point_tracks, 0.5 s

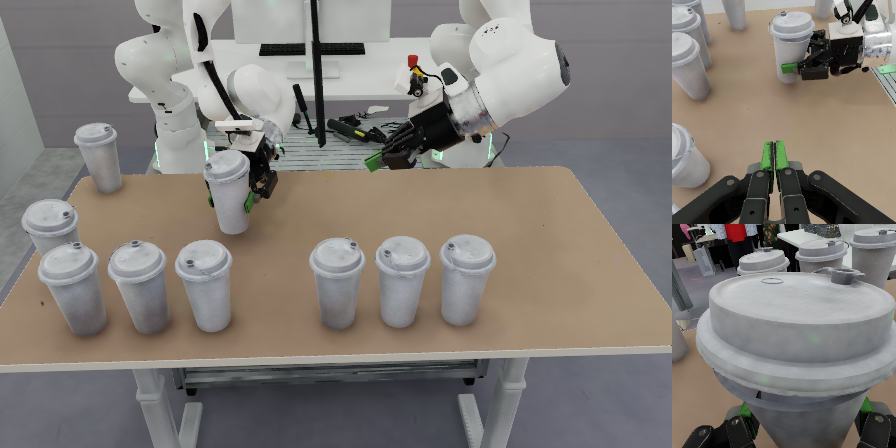R -214 -38 1146, -25 75 -61, -97 -15 21, 68. L 65 -107 1013, -81 40 43, 14 -58 80, 0. Camera 729, 0 -81 -58
0: (249.2, 163.7, 1.219)
1: (249.6, 208.3, 1.137)
2: (208.5, 202.1, 1.155)
10: (432.9, 131.9, 0.962)
11: (373.1, 160.7, 1.021)
12: (372.1, 166.3, 1.005)

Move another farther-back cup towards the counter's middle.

0: (287.4, 171.7, 1.187)
1: (297.0, 216.0, 1.111)
2: (271.6, 216.1, 1.111)
10: (432.8, 131.7, 0.962)
11: (373.0, 160.5, 1.021)
12: (372.0, 166.1, 1.005)
